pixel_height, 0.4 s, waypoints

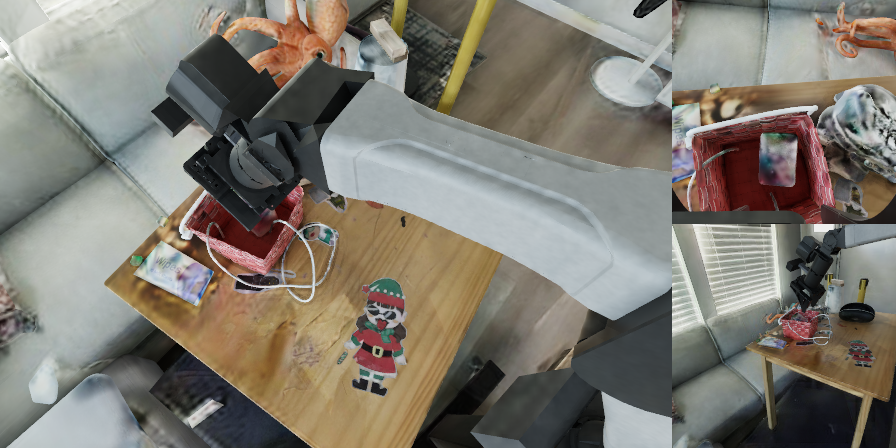R -91 425 256, -40 82 41, 63 -8 77, 62. Camera 545, 1 89 45, 100 -1 0

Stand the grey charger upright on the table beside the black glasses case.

R248186118501503502499
